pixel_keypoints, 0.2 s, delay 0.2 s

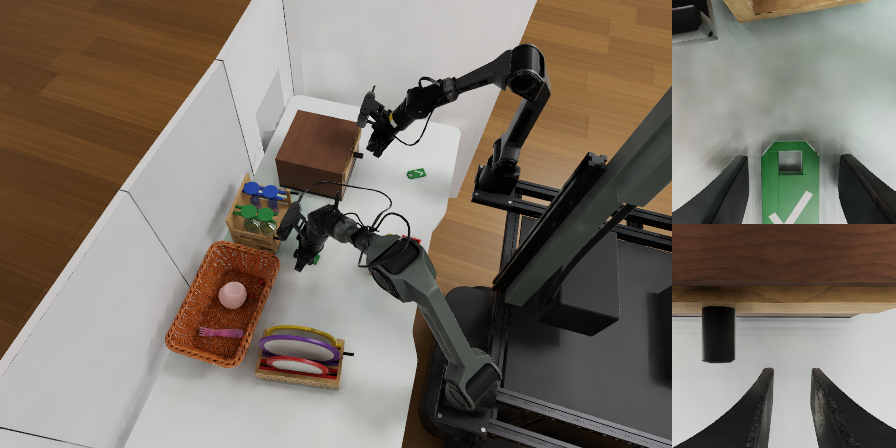R 103 -229 1299, -42 36 83, 28 -82 50, 18. L -84 80 1229, -23 42 88, 39 -79 48, 48. Camera 1107, 0 -52 -85

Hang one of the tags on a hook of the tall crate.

R556349500533392498537374502 L478519501474530499465557502
